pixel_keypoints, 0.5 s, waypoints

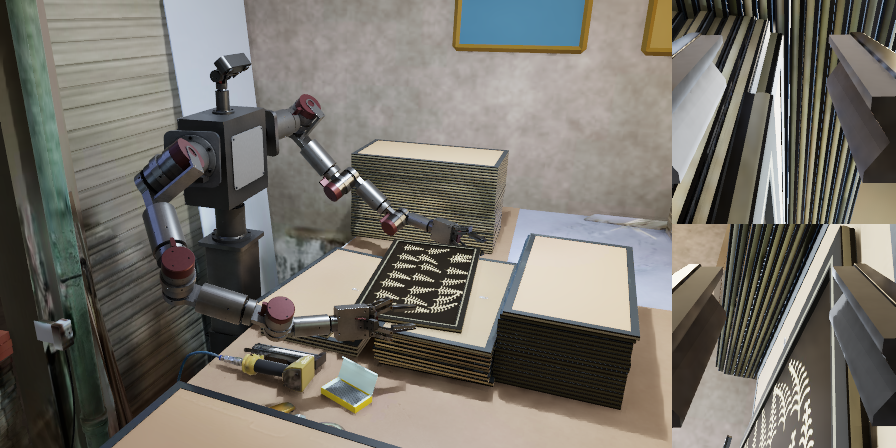R 192 240 1541, 96 -4 26, 1 99 11, 38. L 514 79 2114, 73 33 -61, 9 -92 -38, 38. Camera 932, 0 -94 -34

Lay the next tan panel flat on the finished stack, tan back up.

R518639511561614510562650512 L618514504649518506645544507
